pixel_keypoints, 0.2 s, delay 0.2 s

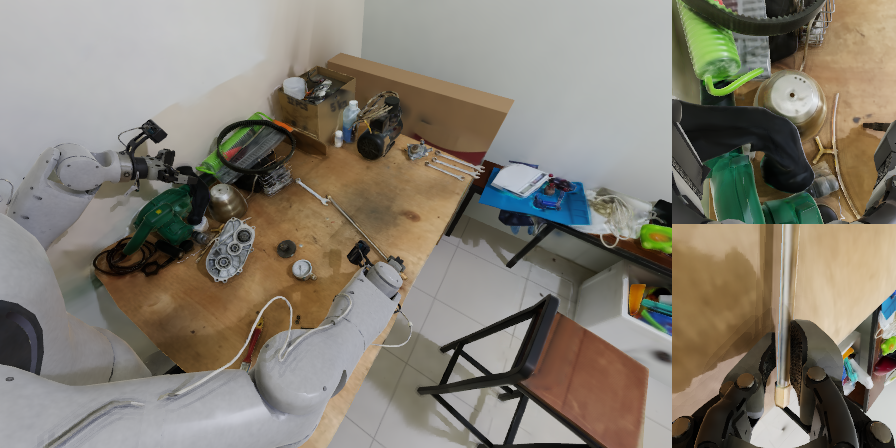R 178 131 846, 34 -5 94, 58 -78 -25, 10. L -443 -161 814, 57 -13 81, 73 54 -43, 121. Camera 770, 0 -61 -79

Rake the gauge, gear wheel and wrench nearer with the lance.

R555579497557568497561561501
